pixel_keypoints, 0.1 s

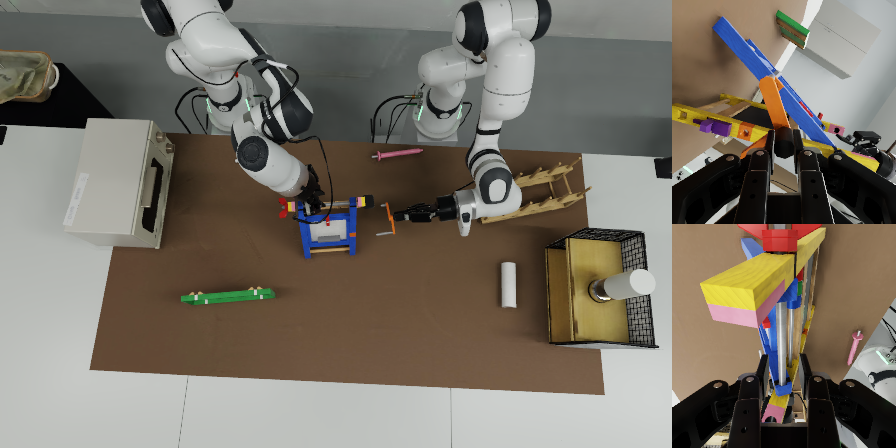R -41 -66 1198, 35 23 91, -7 -96 27, 31. L 186 -23 1331, -98 16 9, -4 28 -96, 20. Camera 1449, 0 -27 -96

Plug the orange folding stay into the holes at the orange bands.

R466442500485479499484448501 L601476514561485516560484502
